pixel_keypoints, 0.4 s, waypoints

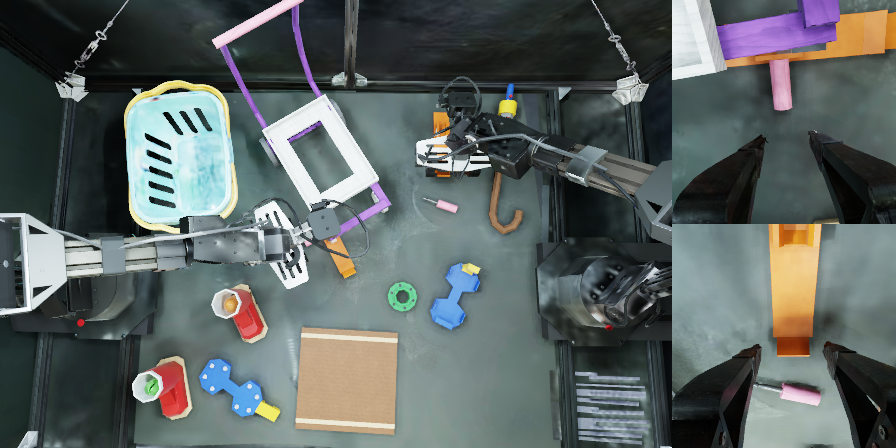R 220 -105 861, 0 14 99, 100 2 0, 47. L -80 43 822, 22 5 97, 41 90 -14, 30. Camera 866, -1 -15 -99

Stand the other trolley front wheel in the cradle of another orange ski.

R623399509589425508625426507 L437533500465553500454513501
